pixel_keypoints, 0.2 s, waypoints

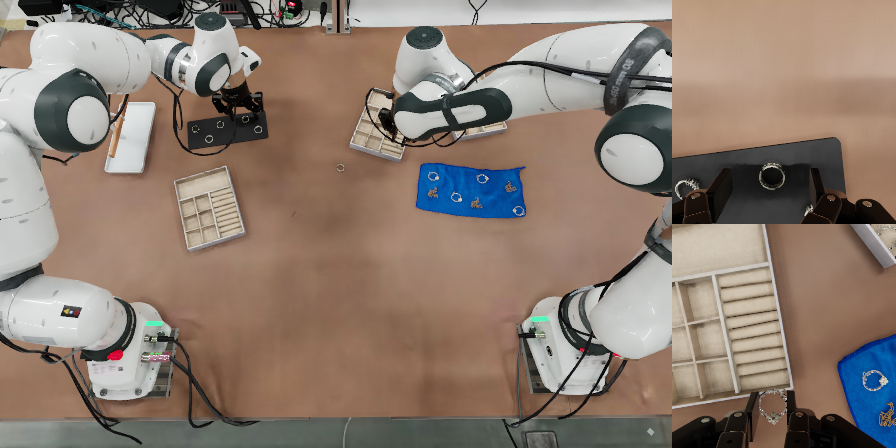R 172 -230 1096, 1 36 93, 87 45 -18, 27. L -277 -323 1216, 1 36 93, 100 -3 0, 67. Camera 1035, -1 -35 -93

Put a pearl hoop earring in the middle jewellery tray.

R545325532538363526544367531 L400302500425341500394342500
